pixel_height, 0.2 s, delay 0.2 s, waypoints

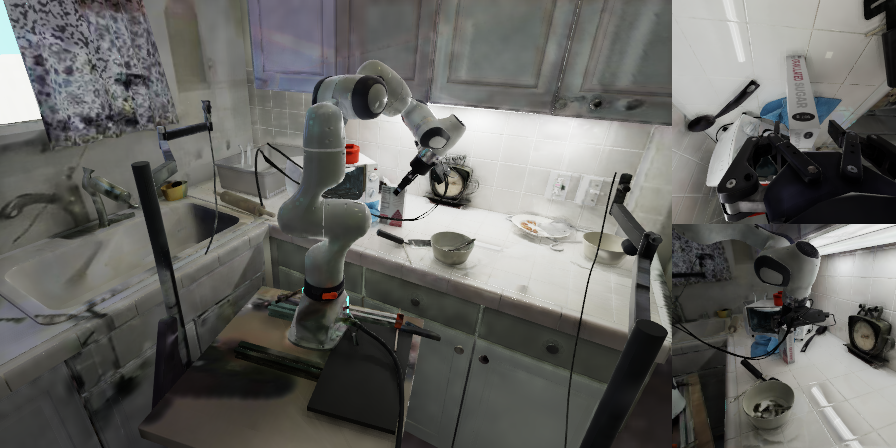R 246 524 1369, -51 82 26, -46 0 -89, 72. Camera 676, 0 44 90, 100 0 0

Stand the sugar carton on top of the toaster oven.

R395189151499503499501
